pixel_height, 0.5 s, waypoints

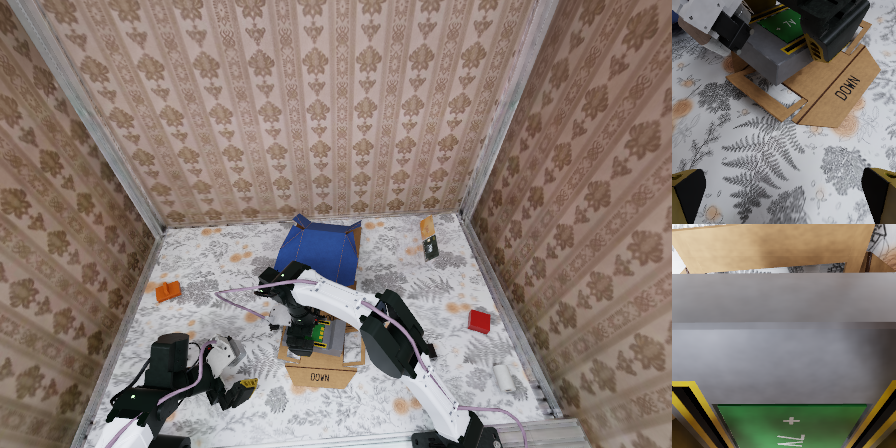R -80 821 357, 10 99 -4, 14 3 99, 82. L -230 778 258, 63 62 46, 59 -1 -80, 93. Camera 896, -1 74 67, 100 1 0

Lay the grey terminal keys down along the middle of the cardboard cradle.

R317337063500493484463 L243365119500500500501
